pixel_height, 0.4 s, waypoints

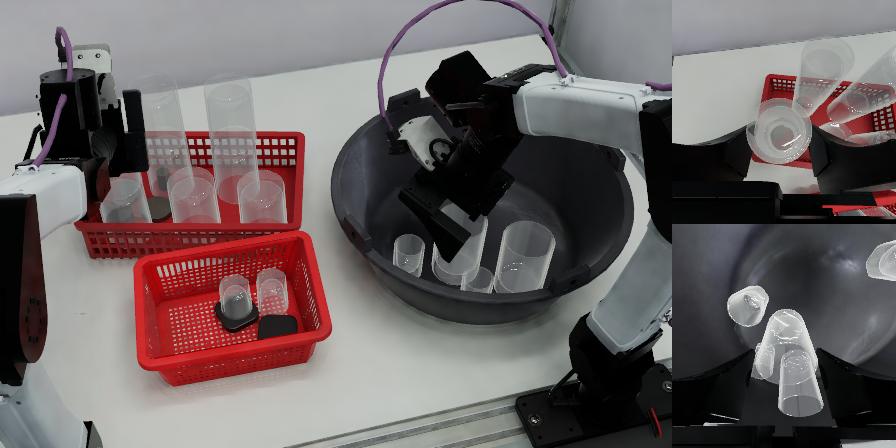R 164 804 753, -26 95 18, 58 0 81, 83. L -296 717 825, -10 39 92, 99 0 11, 65. Camera 885, 0 72 69, 100 0 0

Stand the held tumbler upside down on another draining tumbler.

R460231080500500500499 L108145168500500500458
